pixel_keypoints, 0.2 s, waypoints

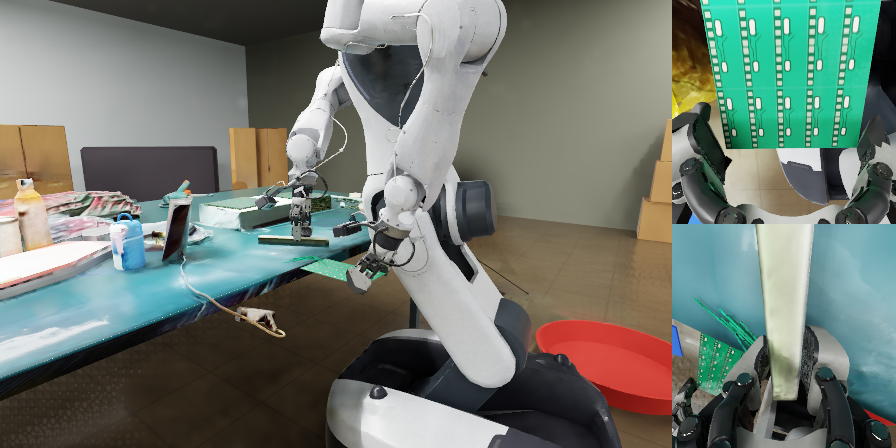R -105 39 1096, -8 100 4, 18 -2 98, 28. L 77 138 917, -32 83 45, 61 -18 77, 112. Camera 316, 0 -98 -21

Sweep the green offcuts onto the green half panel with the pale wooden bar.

R461456499460520505460519493 L551525500545577491519598510
